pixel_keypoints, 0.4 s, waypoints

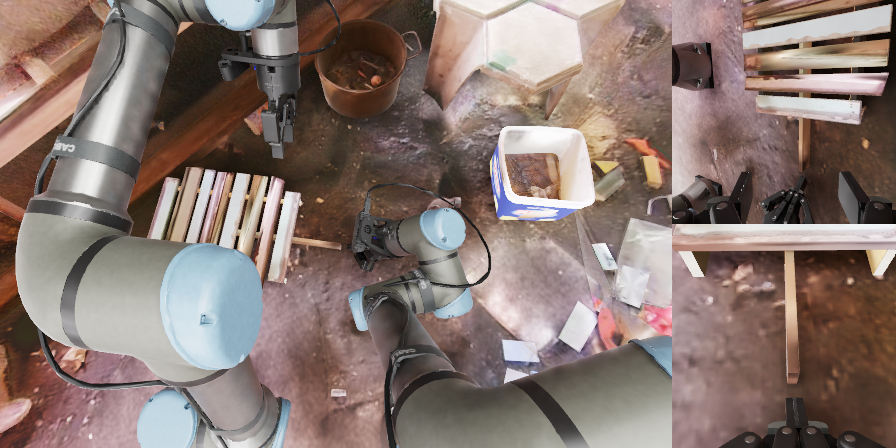R 42 58 886, -51 15 85, 16 -95 27, 0. L -104 -154 704, -3 77 64, 16 -63 76, 66. Camera 897, -7 -28 -96

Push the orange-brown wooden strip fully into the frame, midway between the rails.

R530525515498539507500523509 L444293500454370500442400500
